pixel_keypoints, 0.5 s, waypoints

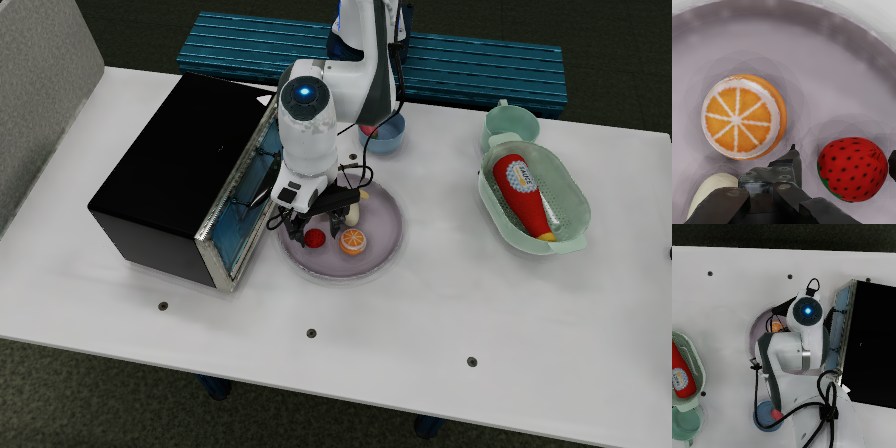R -37 30 1039, 1 55 84, -94 29 -18, 56. Camera 918, -1 -55 -84

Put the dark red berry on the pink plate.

R484435460502485463469498465
